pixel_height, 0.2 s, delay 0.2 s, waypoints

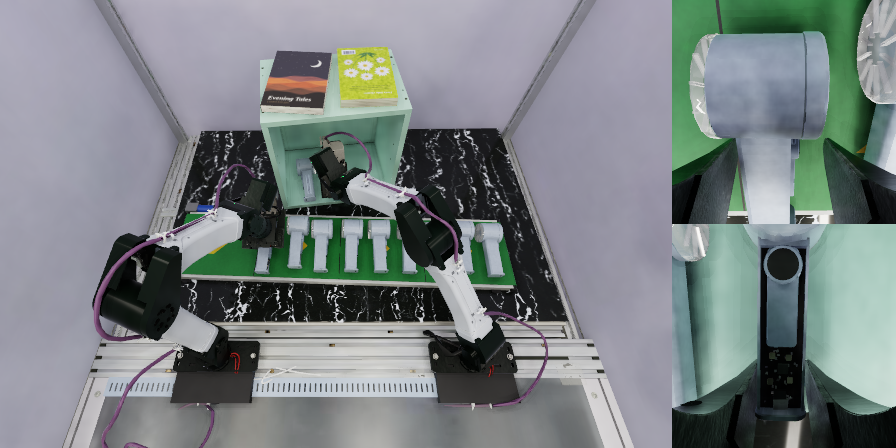R -18 813 611, -7 69 72, 99 -1 11, 30. L -200 803 406, 3 92 39, 100 0 -6, 58. Camera 853, -1 86 51, 100 1 0

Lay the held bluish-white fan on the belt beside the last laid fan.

R338195059498499499470 L265245092487497497501
